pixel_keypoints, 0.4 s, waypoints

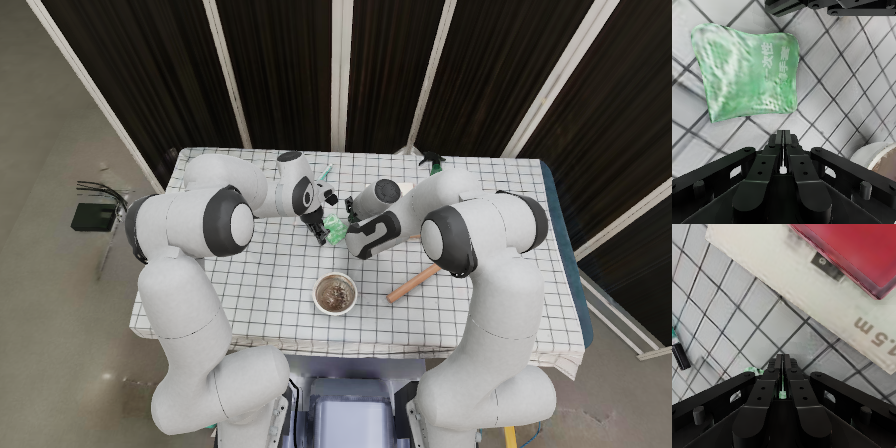R 55 -18 1292, -23 20 95, 55 83 -4, 1. L -47 50 1244, 23 70 67, 61 43 -66, 1. Camera 1150, 1 -49 -87

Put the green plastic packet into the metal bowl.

R525482513514491512516496512 L475486515486526516484524511
